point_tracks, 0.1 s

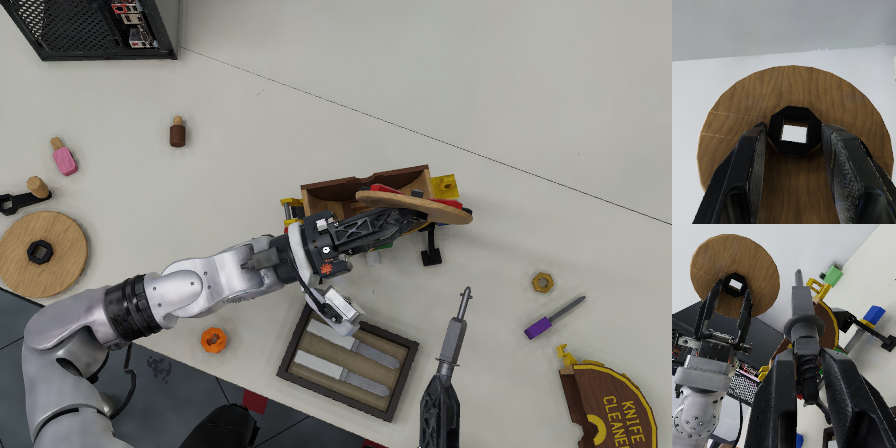R 105 165 761, 5 -97 23, 55 22 81, 12. L 64 -4 737, 94 -32 -15, 20 13 97, 31. Camera 942, 0 -30 -95
0: (437.7, 514.0, 0.733)
1: (433.2, 387.0, 0.748)
2: (447.0, 388.6, 0.774)
10: (287.7, 258.2, 0.755)
11: (404.4, 223.1, 0.762)
12: (398.6, 216.1, 0.712)

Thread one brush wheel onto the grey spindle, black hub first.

0: (434.7, 494.8, 0.739)
1: (430.5, 372.6, 0.736)
2: (435.9, 369.8, 0.754)
10: (322.4, 248.3, 0.743)
11: (441.4, 215.7, 0.726)
12: (439.8, 217.2, 0.706)
